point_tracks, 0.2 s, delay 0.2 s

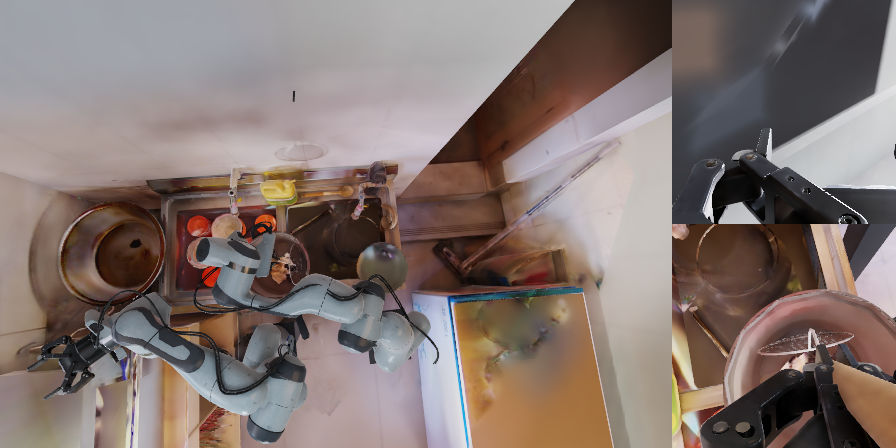R -227 138 1182, 44 19 88, -15 98 -14, 11. L -777 417 814, -74 54 -41, 65 74 -18, 87. Camera 1568, 3 -17 -99
0: (254.7, 257.5, 1.076)
1: (276.6, 256.6, 1.184)
2: (275.2, 264.8, 1.180)
10: (86.3, 351.5, 0.863)
11: (47.3, 401.5, 0.805)
12: (27.7, 367.1, 0.824)

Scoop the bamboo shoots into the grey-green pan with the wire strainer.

0: (255.5, 257.2, 1.070)
1: (276.5, 257.8, 1.178)
2: (275.6, 263.1, 1.175)
10: (86.2, 351.5, 0.863)
11: (47.2, 401.5, 0.805)
12: (27.6, 367.1, 0.824)
